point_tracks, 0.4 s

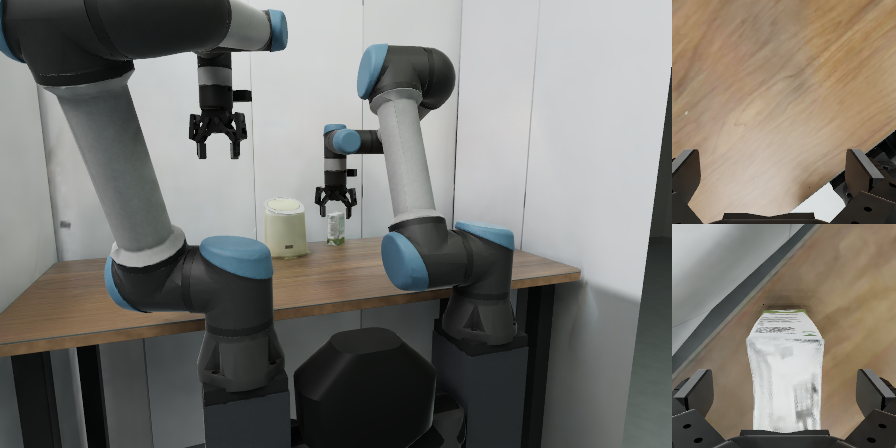R -2 -27 1486, 0 98 18, 90 8 -43, 85. L -274 -157 1021, 0 99 15, 92 6 -39, 85. Camera 330, 0 -98 -18
0: (335.4, 180.7, 1.464)
1: (321.8, 215.1, 1.508)
2: (349.7, 217.2, 1.463)
10: (216.3, 103.5, 1.003)
11: (237.0, 156.7, 1.001)
12: (200.2, 156.4, 1.042)

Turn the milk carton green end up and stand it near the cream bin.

0: (335.7, 184.9, 1.467)
1: (327.3, 219.5, 1.503)
2: (344.5, 220.9, 1.475)
10: (216.3, 103.5, 1.003)
11: (237.0, 156.7, 1.001)
12: (200.2, 156.5, 1.042)
